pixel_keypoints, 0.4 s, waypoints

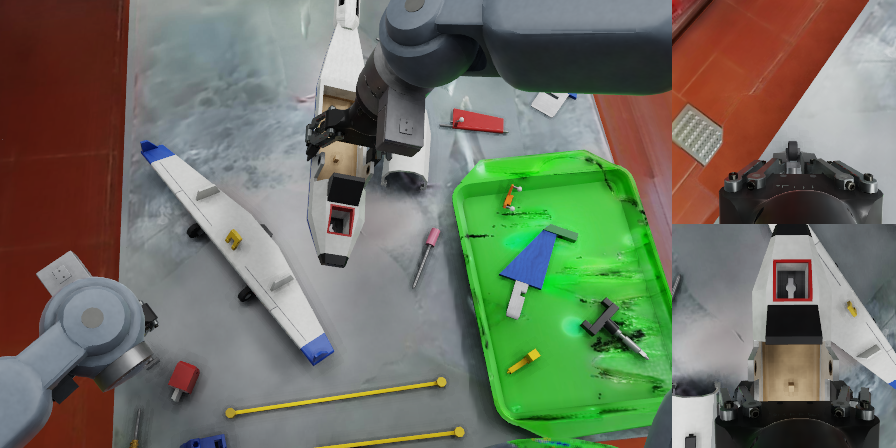R -1 -86 859, -31 33 89, -95 -16 -28, 72. L -290 159 879, -19 21 96, 76 -58 28, 16. Camera 900, 0 -41 -91

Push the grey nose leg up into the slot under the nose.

R530347499516413493481403506 L175704352193654365179667369
